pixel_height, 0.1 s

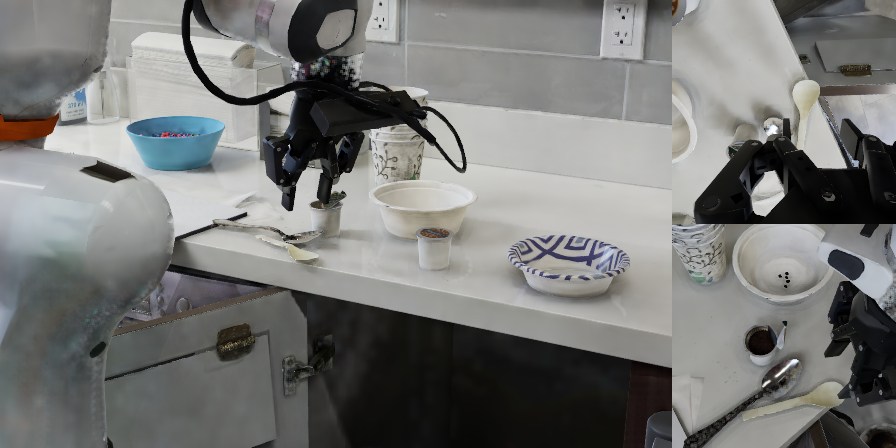R -40 401 1320, -15 97 21, -83 0 -56, 53. Camera 491, 0 31 95, 100 0 0

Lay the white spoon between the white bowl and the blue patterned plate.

R307202085500500500501
